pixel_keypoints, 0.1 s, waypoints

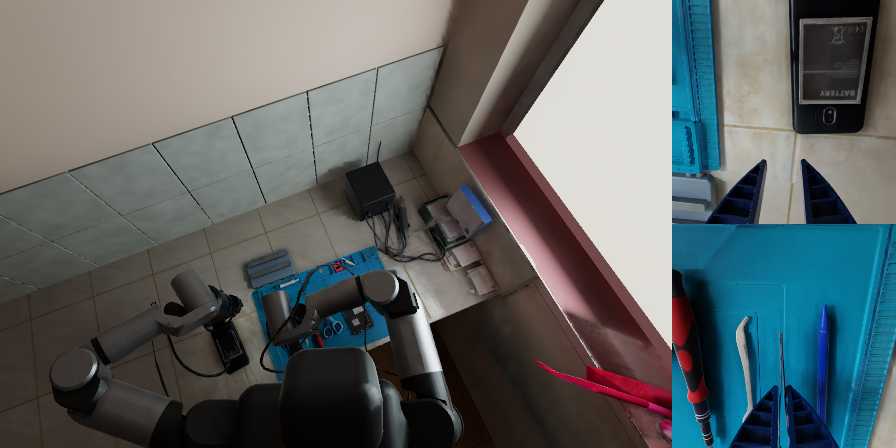R -134 332 1189, 1 39 92, -92 36 -15, 6. L -325 278 1160, 1 39 92, -88 43 -17, 25. Camera 1254, -1 -39 -92

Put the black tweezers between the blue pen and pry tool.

R452654508460661507455664508 L381626500384644499401631501
